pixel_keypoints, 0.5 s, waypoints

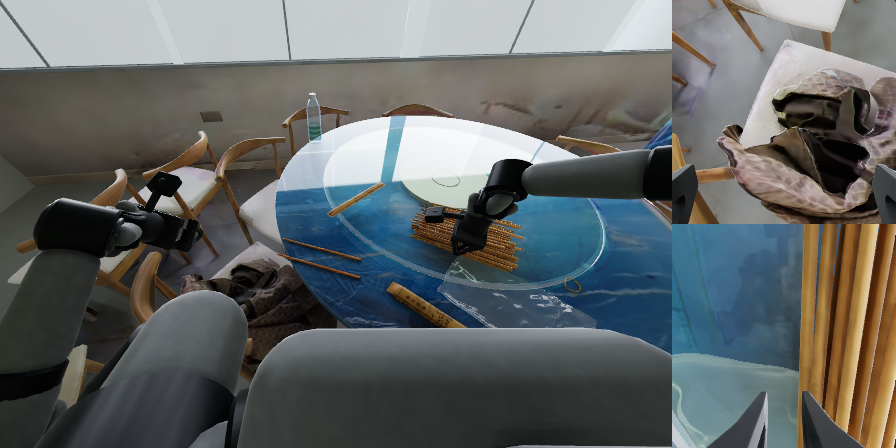R 326 69 606, 0 69 72, 47 -64 61, 17. L -361 12 525, -4 7 100, 96 27 2, 89. Base. Camera 549, 0 -70 -72

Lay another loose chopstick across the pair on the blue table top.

R639496517619551510621533518 L303503500 B500500500
